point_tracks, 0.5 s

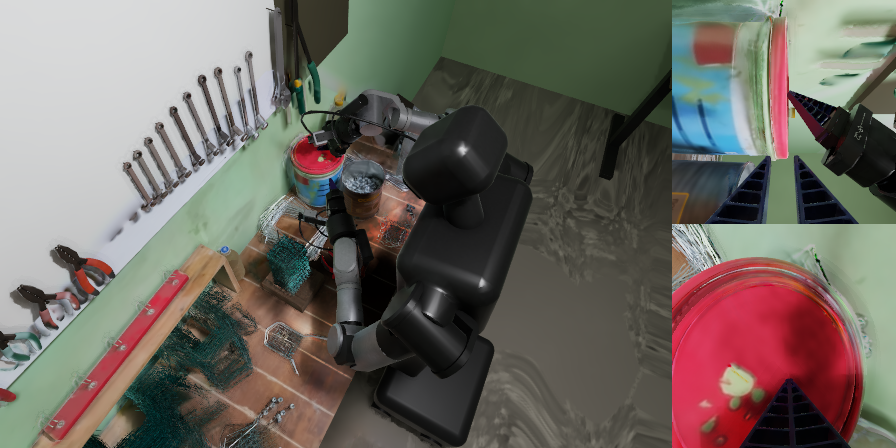R -59 -262 1307, -61 25 75, -34 -94 4, 0. L -19 -137 1241, -24 -81 54, -1 -56 -83, 20. Camera 1211, 0 -53 -85
0: (340.5, 134.1, 1.217)
1: (320.2, 151.5, 1.307)
2: (318.3, 146.2, 1.307)
10: (339.1, 211.2, 1.177)
11: (330.0, 178.7, 1.225)
12: (330.2, 186.6, 1.258)

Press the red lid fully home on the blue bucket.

0: (344.1, 132.0, 1.194)
1: (323.7, 150.4, 1.284)
2: (321.7, 145.0, 1.285)
10: (343.8, 214.3, 1.141)
11: (332.9, 185.7, 1.211)
12: (334.4, 194.8, 1.239)
